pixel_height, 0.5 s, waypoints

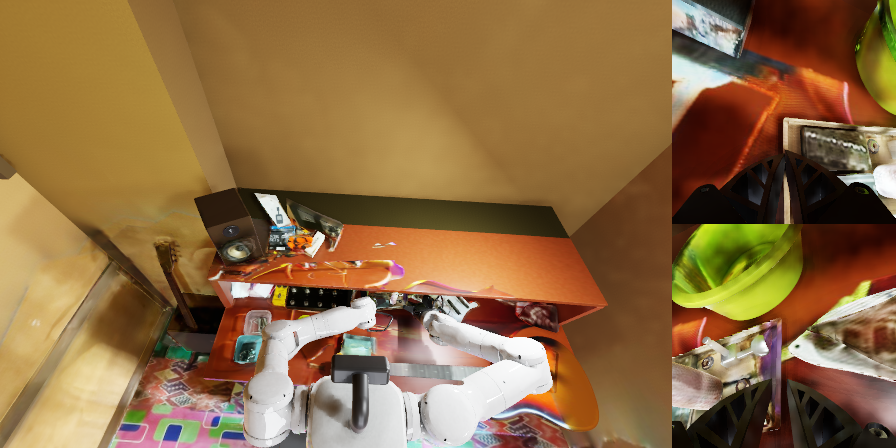R 356 1236 539, -22 68 70, 93 37 -6, 12. L 184 1235 558, 24 80 55, 94 -34 8, 9. Camera 1251, 1 78 63, 100 -2 0

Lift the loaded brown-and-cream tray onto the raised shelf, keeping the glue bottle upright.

R409304012499500500488 L371300013500500500491
